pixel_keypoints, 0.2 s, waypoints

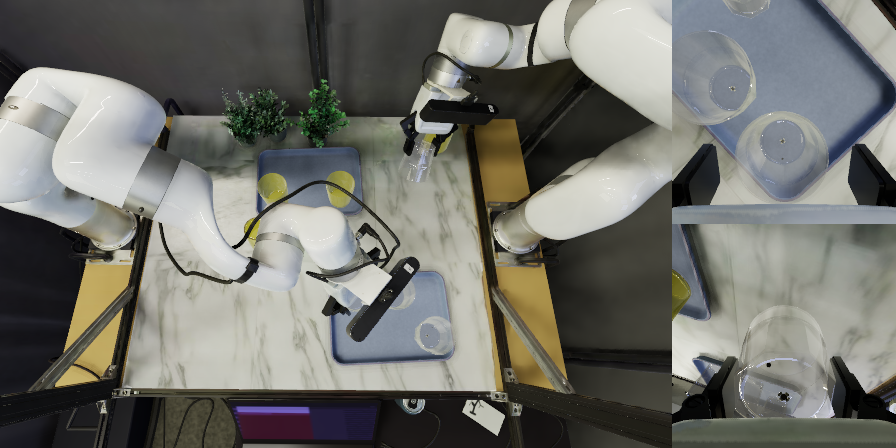R 216 -185 855, -17 78 61, 95 -4 32, 67. L 51 153 734, 24 51 83, -65 72 -25, 88. Camera 872, 0 -33 -94

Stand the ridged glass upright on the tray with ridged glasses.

R601314506574385490595389485 L515573478507634482540573486
